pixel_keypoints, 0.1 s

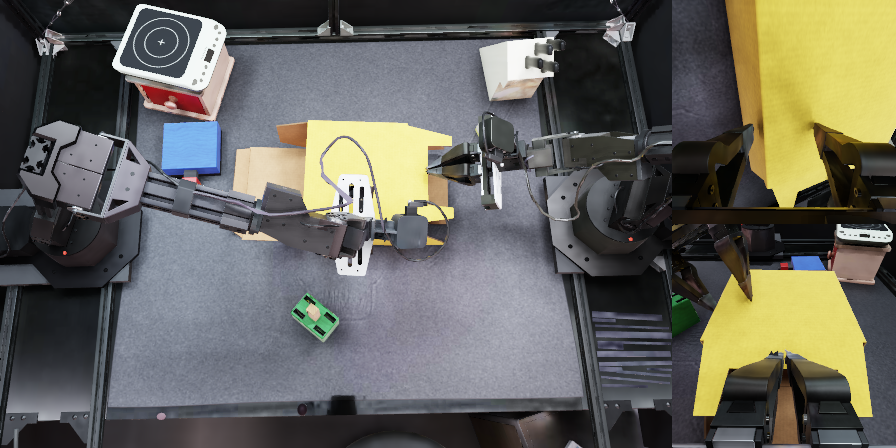R 162 -91 929, -90 9 42, 3 -96 27, 0. L 44 -14 928, 23 -12 97, 1 -99 -13, 54. Camera 1010, -1 -29 -96

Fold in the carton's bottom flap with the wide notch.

R665415526592436521592419521 L511515517526471517524535515
